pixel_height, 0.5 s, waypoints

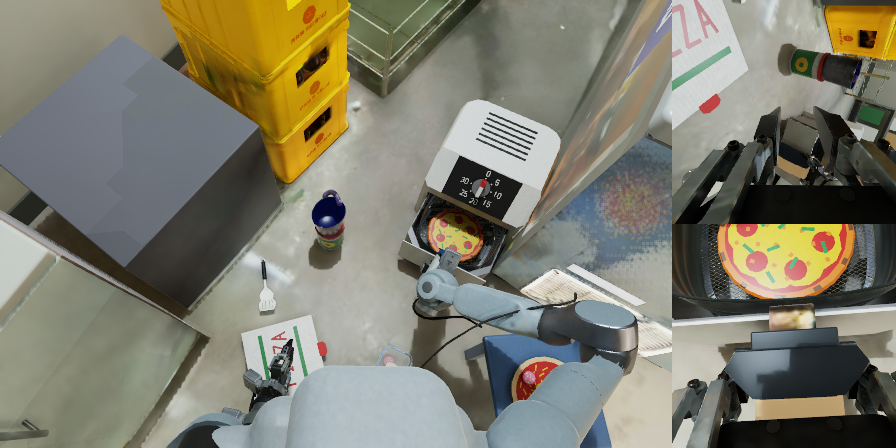R 295 1328 383, 22 89 41, 87 1 -49, 60. L -125 1216 149, 21 55 81, -3 -82 57, 30. Camera 1449, -1 93 37, 100 1 0

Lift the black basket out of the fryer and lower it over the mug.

R425299121499499500459 L257395321528499509499
